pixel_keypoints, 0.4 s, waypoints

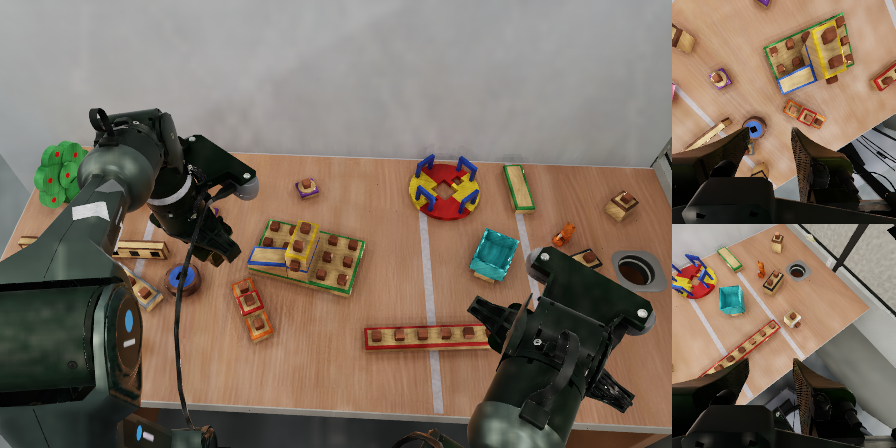R 230 142 599, 29 23 93, 78 51 -37, 52. L -176 28 714, 8 51 86, 77 51 -38, 52. Camera 712, 0 -58 -81

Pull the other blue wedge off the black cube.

R713686500673659501736720498 L314481477369559496313545467
